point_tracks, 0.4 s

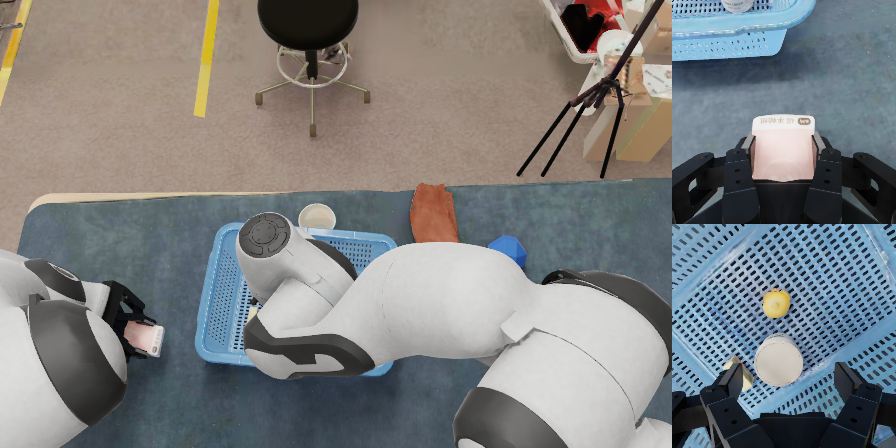R -90 158 1079, 1 44 90, 75 59 -30, 76. L -343 205 1086, 51 44 74, -14 89 -43, 42. Camera 1137, -1 -44 -90
0: (279.2, 289.7, 0.971)
1: (266.2, 296.0, 1.093)
2: (305.1, 330.4, 1.064)
10: (90.5, 316.7, 0.997)
11: (139.6, 355.5, 1.073)
12: (149.2, 321.8, 1.100)

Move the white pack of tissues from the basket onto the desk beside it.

0: (274.2, 293.4, 0.984)
1: (262.6, 298.9, 1.107)
2: (299.8, 333.9, 1.077)
10: (92.1, 319.7, 1.012)
11: (144.6, 346.7, 1.095)
12: (147.8, 334.9, 1.105)
